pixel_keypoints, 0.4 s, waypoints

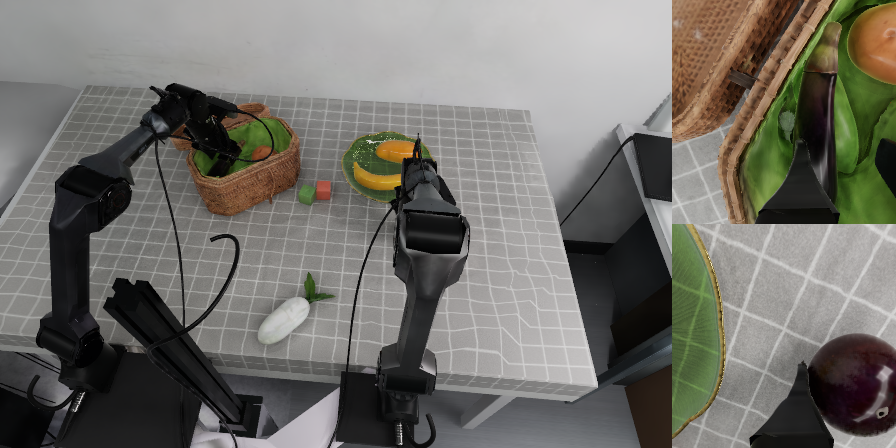R 167 12 1022, 5 49 87, 32 81 -48, 62. L -276 -165 1072, 8 34 94, 90 38 -22, 50. Camera 897, 0 -57 -82

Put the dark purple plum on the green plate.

R568406489556436484567455510 L362369379400418389371401395
